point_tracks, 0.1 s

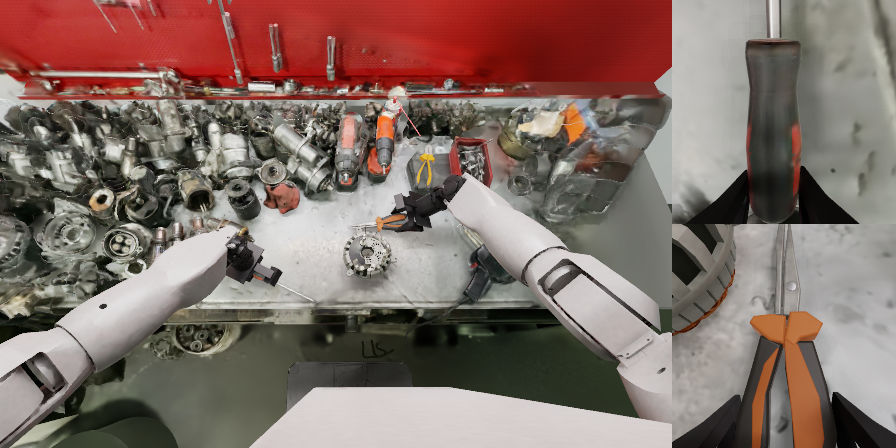R 183 -8 995, -64 38 67, -12 -91 40, 55. L -237 128 929, 0 39 92, -45 83 -35, 29. Base. Head 0 66. Camera 934, 0 -40 -92
0: (430.1, 204.6, 0.915)
1: (399.4, 232.9, 0.980)
2: (394.6, 210.2, 1.010)
10: (239.7, 257.1, 0.818)
11: (246.6, 277.4, 0.921)
12: (255.9, 262.2, 0.937)
base: (0.000, 0.000, 0.000)
head: (0.000, 1.159)

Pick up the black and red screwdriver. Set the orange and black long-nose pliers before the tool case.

0: (441.2, 200.0, 0.894)
1: (407.9, 225.6, 0.964)
2: (404.6, 207.4, 0.987)
10: (238.3, 256.4, 0.784)
11: (247.3, 272.4, 0.893)
12: (254.0, 261.7, 0.902)
